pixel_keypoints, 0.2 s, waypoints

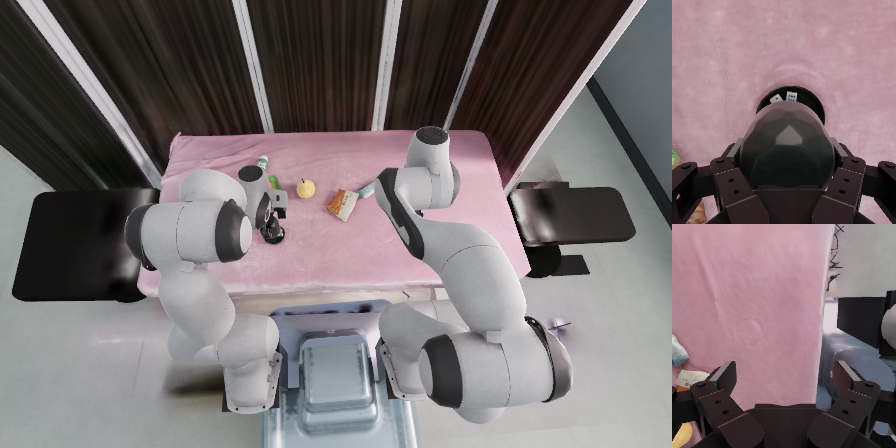R 215 -30 1073, 2 50 87, 7 86 -50, 85. L -244 7 1319, -1 46 89, 7 89 -46, 67. Camera 1233, 0 -48 -88

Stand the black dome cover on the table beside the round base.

L427478492433513498432495485
